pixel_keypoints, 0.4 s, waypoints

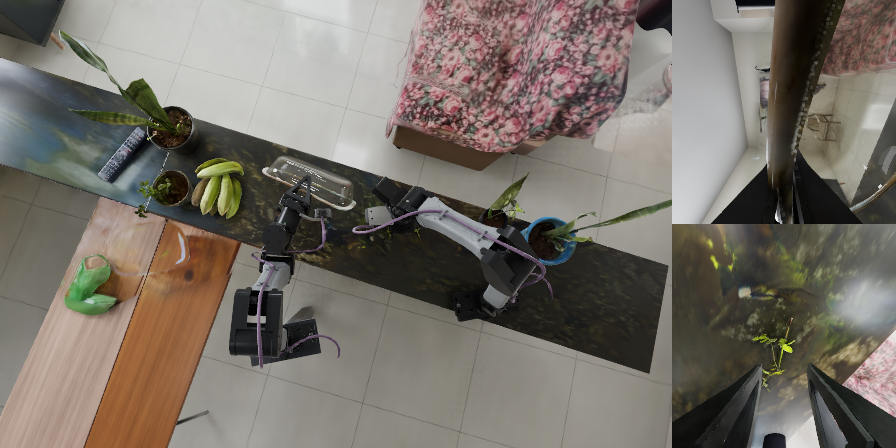R 180 -13 1089, -2 14 99, -9 -99 14, 45. L -76 -114 947, 40 -91 9, 3 12 99, 7. Camera 1134, 0 -15 -99

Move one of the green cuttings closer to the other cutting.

R605477406588495421595467415 L454497498473436493472435501
